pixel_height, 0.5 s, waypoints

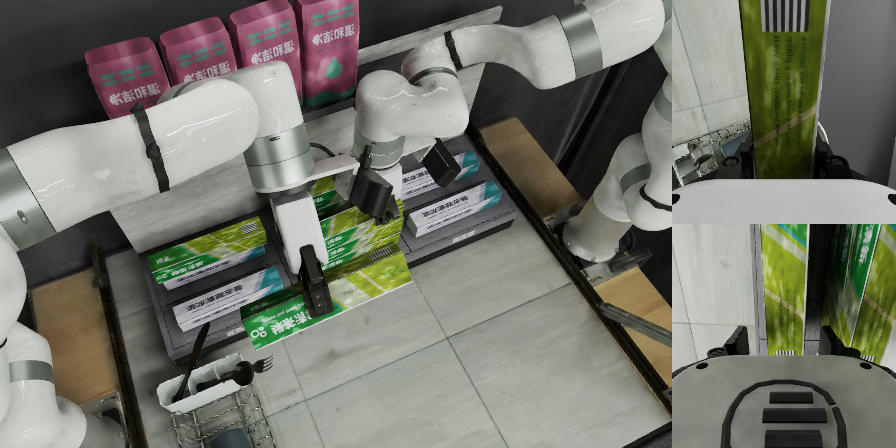R 73 841 545, 1 100 1, -44 0 90, 68. L -21 666 285, 22 77 -60, 22 -64 -74, 39. Camera 1070, 1 86 51, 100 -1 0

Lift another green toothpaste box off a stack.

R372213195501499499499 L337302409454485480487
